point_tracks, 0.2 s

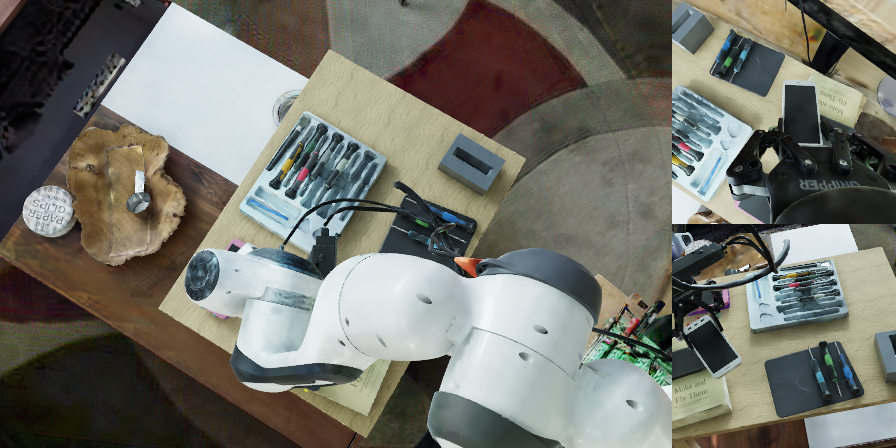R -17 149 1320, 48 24 85, -6 97 -24, 67. Camera 1643, 0 -24 -97
0: (288.8, 301.2, 1.218)
1: (327.7, 286.6, 1.330)
2: (324.5, 337.8, 1.310)

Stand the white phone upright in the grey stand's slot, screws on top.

0: (318.6, 288.1, 1.203)
1: (343.6, 283.5, 1.319)
2: (345.1, 310.7, 1.308)
